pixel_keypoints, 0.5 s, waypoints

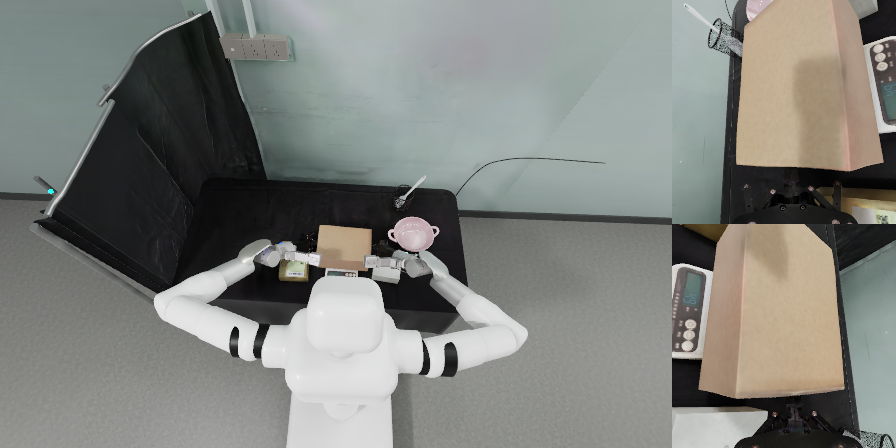R 152 93 1387, -53 -22 82, 6 -97 -23, 0. L -89 75 1395, 61 -14 78, -7 97 22, 0. Camera 1377, 1 -49 -87

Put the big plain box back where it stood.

R559548502539538502539531502 L456536502476530503476523503
